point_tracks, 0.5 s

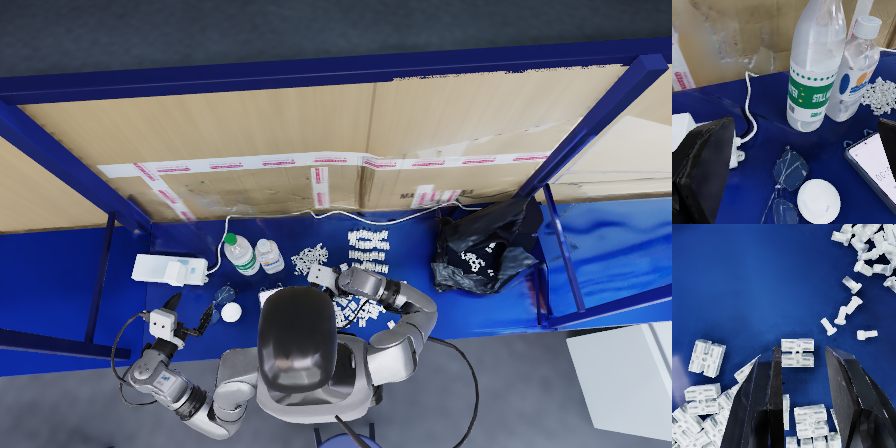R -26 179 1017, -43 25 87, 29 -87 39, 25. L -331 182 844, 30 -72 63, 95 26 -16, 80. Camera 1026, 0 -40 -91
0: (346.2, 282.8, 0.913)
1: (324.4, 294.9, 1.009)
2: (329.1, 280.0, 1.026)
10: (163.6, 349.8, 0.769)
11: (213.7, 308.2, 0.836)
12: (175.8, 295.6, 0.852)

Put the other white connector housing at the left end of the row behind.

0: (346.3, 283.7, 0.912)
1: (324.1, 295.6, 1.007)
2: (328.9, 280.3, 1.025)
